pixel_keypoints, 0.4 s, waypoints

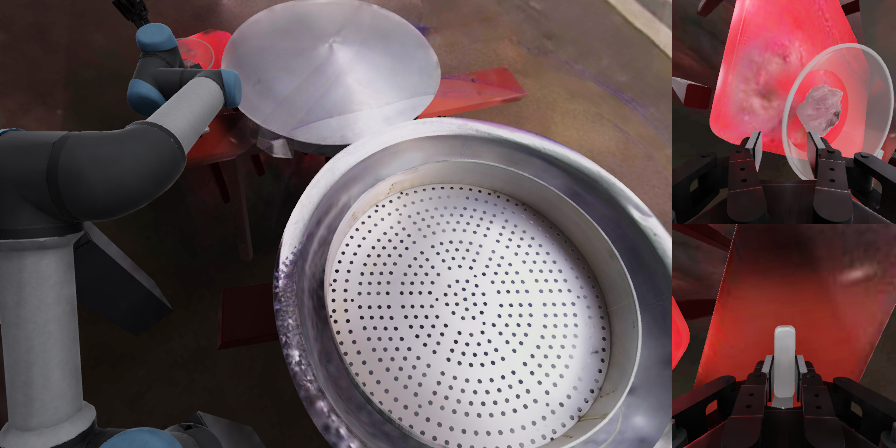R -381 -255 1130, 0 48 88, 53 74 -40, 16. L -537 -555 1174, 38 66 65, 72 23 -65, 37. Camera 864, 0 -48 -88

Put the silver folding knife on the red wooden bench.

R347314505360359502362367508 L280144500314205502308208498
